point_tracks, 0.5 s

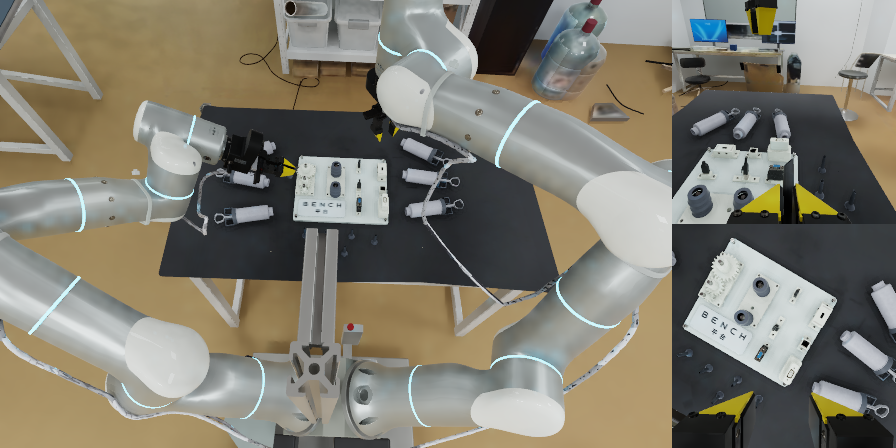R 123 -226 952, -3 50 87, 89 -39 25, 33. L -123 -142 1005, 88 23 41, 0 87 -49, 6. Camera 1034, 3 -49 -87
0: (393.1, 95.8, 0.847)
1: (376.1, 137.1, 0.945)
2: (394.3, 130.1, 0.958)
10: (244.9, 156.9, 0.956)
11: (289.2, 174.4, 0.999)
12: (289.8, 166.4, 1.011)

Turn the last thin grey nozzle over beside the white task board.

0: (366.4, 95.5, 0.830)
1: (351.7, 137.5, 0.928)
2: (370.8, 130.1, 0.942)
10: (258.2, 153.8, 0.986)
11: (303.1, 166.9, 1.003)
12: (304.0, 161.0, 1.013)
